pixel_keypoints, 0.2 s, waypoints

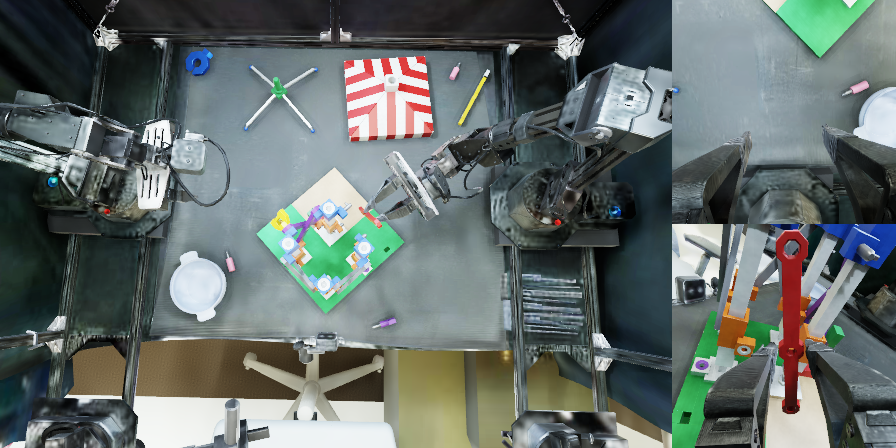R 74 -20 804, -80 60 1, -58 -78 -23, 20. L -270 -83 751, 36 17 92, -3 98 -17, 56. Camera 935, 0 -18 -98

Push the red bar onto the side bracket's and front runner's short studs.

R571435504531498482525487486 L307404501356466500360404501
